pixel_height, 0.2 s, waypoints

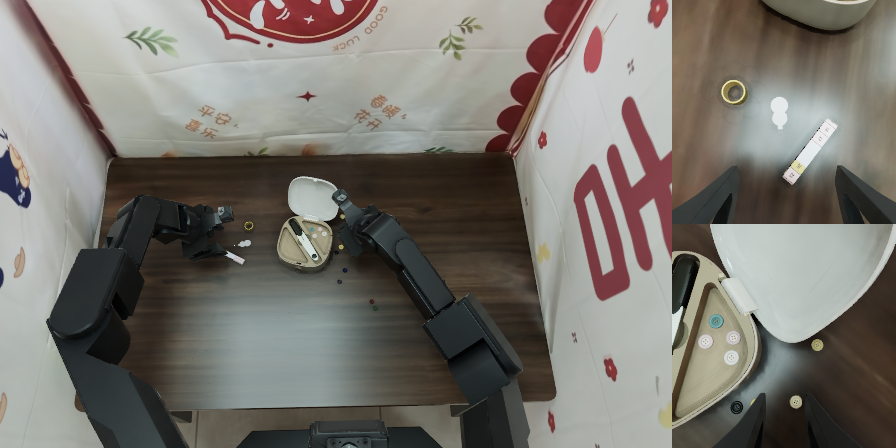R 38 1190 515, -37 82 43, 73 -2 68, 24. L -244 1196 486, 50 86 10, 20 0 -98, 59. Camera 1254, 1 91 40, 100 -1 0

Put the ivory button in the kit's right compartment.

R354233033497503499501 L220240058500500500501
